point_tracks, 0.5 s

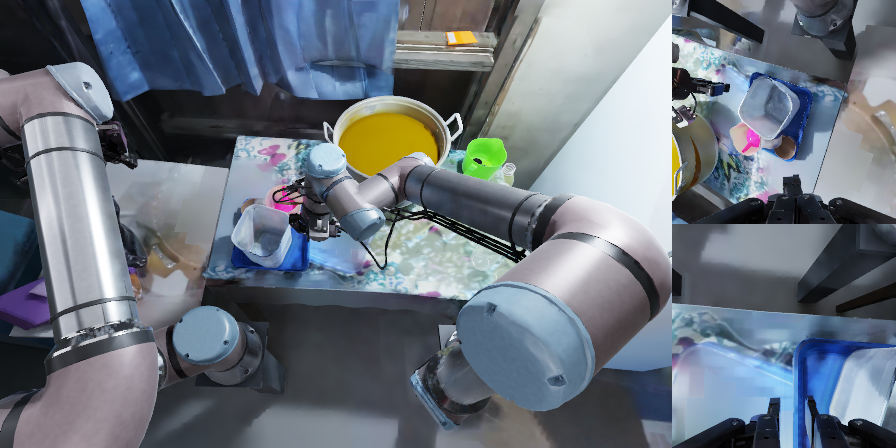R -59 31 951, -13 49 86, -99 -6 -11, 23. L -407 -125 711, 38 27 88, -88 39 26, 0. Camera 969, -2 -50 -87
0: (317.8, 212.0, 0.848)
1: (321.9, 236.2, 0.953)
2: (305.7, 235.2, 0.949)
10: (66.5, 130.3, 0.605)
11: (126.2, 163.1, 0.714)
12: (133.7, 158.5, 0.709)

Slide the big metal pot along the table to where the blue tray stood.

0: (320.8, 197.0, 0.793)
1: (332.7, 225.1, 0.901)
2: (299.1, 222.8, 0.891)
10: (66.4, 130.2, 0.605)
11: (126.1, 163.0, 0.714)
12: (133.7, 158.4, 0.708)
